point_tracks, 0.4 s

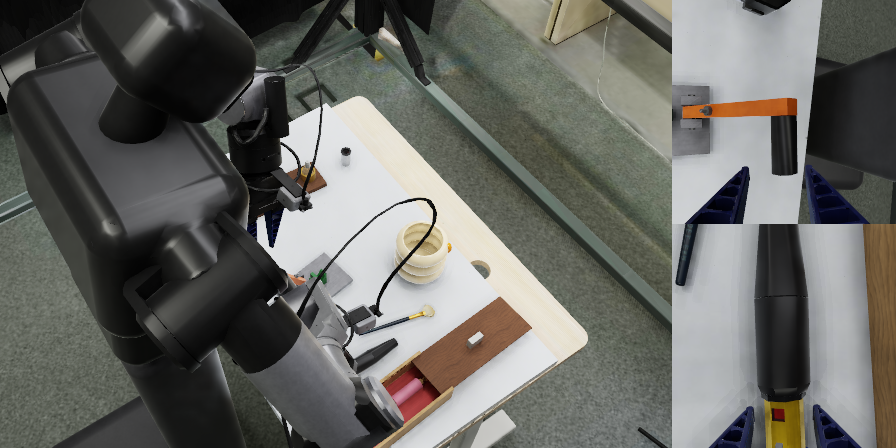R 14 279 1442, 31 45 84, 56 62 -54, 36. L -130 41 1386, 8 92 40, -69 34 -64, 36. Camera 1369, 0 -56 -83
0: (322.4, 353.1, 1.341)
1: (334.9, 362.3, 1.457)
2: (351.8, 383.9, 1.426)
10: (256.0, 184.2, 1.338)
11: (252.0, 252.1, 1.368)
12: (275.5, 241.0, 1.404)

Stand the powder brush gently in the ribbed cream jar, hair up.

0: (321.6, 353.3, 1.341)
1: (339.5, 369.3, 1.447)
2: (345.5, 377.1, 1.436)
10: (256.1, 184.1, 1.338)
11: (251.7, 252.2, 1.368)
12: (275.7, 240.9, 1.404)
